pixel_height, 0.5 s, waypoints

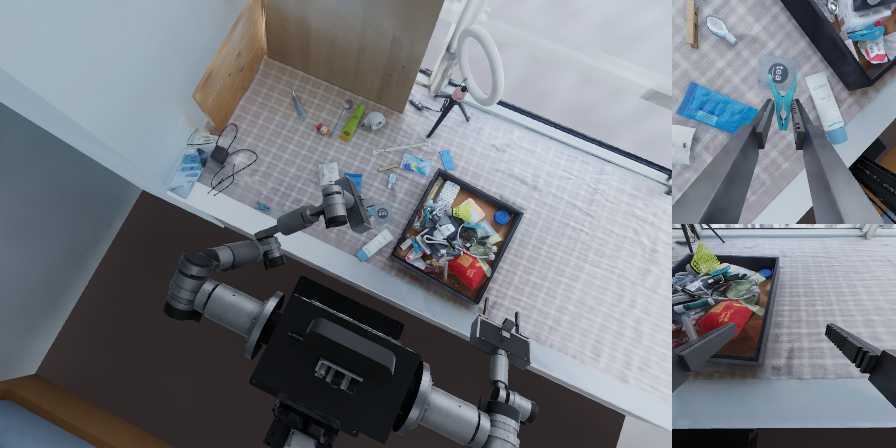R 507 1273 1, 34 62 71, 90 0 -44, 92. L 100 1299 305, 37 93 3, 32 -9 -94, 18. Camera 1408, 0 98 20, 100 0 0

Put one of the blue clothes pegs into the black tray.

R502308135500500500500 L420244120497501483486
